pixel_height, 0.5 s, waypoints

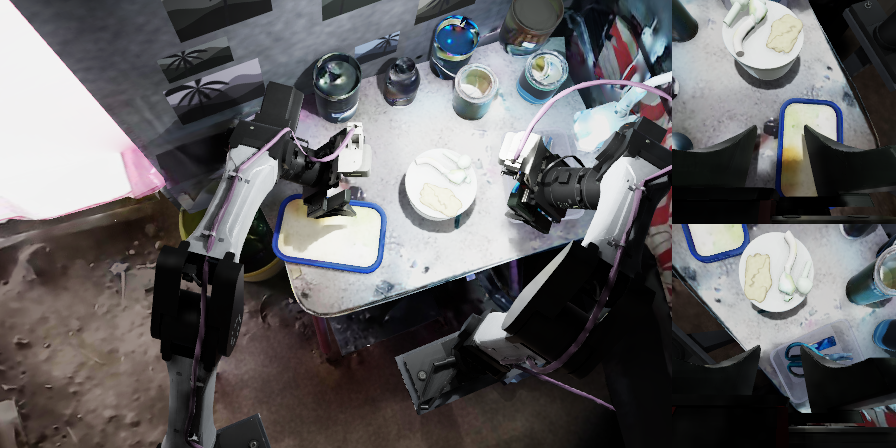R 280 948 273, -62 74 25, 36 -1 93, 58. L 27 995 295, 84 53 -11, -7 -10 -99, 68. Camera 1051, 0 97 23, 100 0 0

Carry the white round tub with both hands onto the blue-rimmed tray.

R500200084504501518501 L377185049507506491501
